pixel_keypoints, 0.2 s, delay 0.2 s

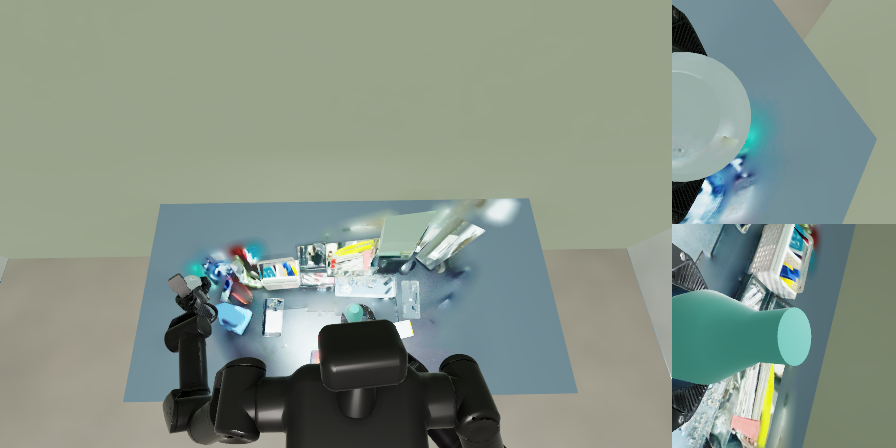R 59 315 1332, -37 -47 80, 89 -42 17, 64. L -557 242 1428, -42 -19 89, 78 -58 25, 85. Camera 1516, 0 -39 -92

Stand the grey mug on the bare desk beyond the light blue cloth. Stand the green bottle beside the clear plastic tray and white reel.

R511648514489623512499612509 L349619516352594510339611516
